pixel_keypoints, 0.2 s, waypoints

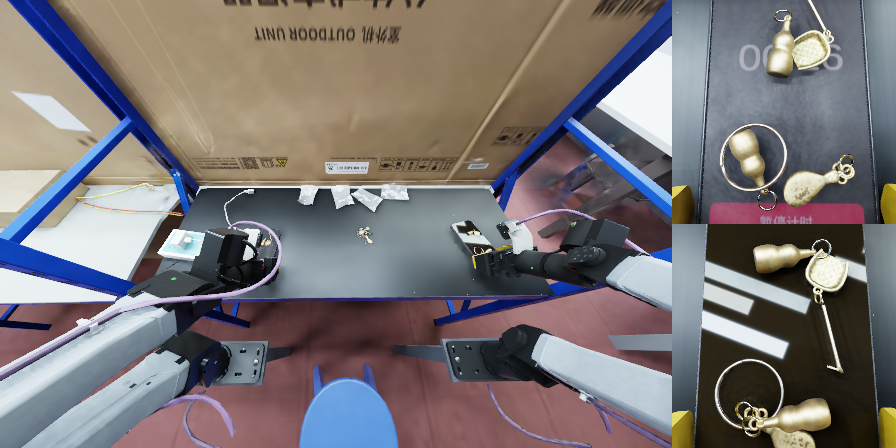R 428 88 529, -20 -1 98, 96 -22 19, 75. L -217 109 518, 1 0 100, 100 5 -1, 77. Camera 528, 1 -54 -84

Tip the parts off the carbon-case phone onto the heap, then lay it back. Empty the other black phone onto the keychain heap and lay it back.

R709556483642547492666535483 L396568472436548478406546478
